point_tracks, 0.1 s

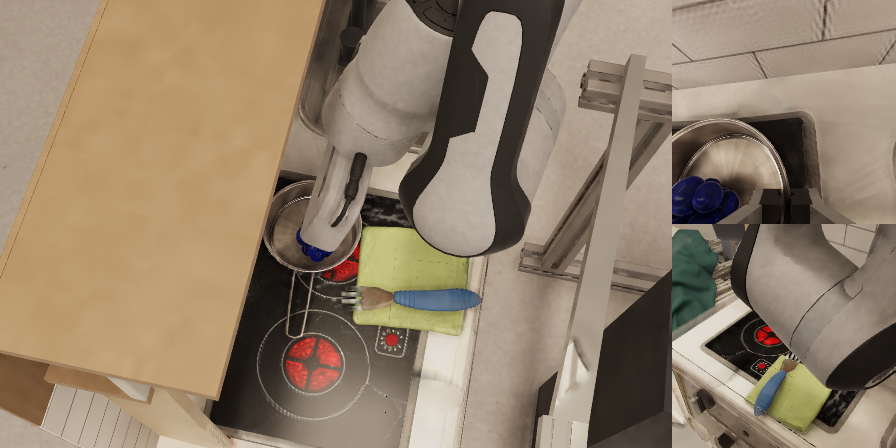R -10 -42 859, -35 43 83, 23 -82 52, 6. Camera 808, 0 -38 -92
0: (370.5, 120.4, 0.759)
1: (322.8, 193.1, 0.852)
2: (328.8, 173.3, 0.865)

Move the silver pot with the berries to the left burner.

0: (371.7, 118.1, 0.756)
1: (325.2, 189.0, 0.850)
2: (330.0, 173.5, 0.861)
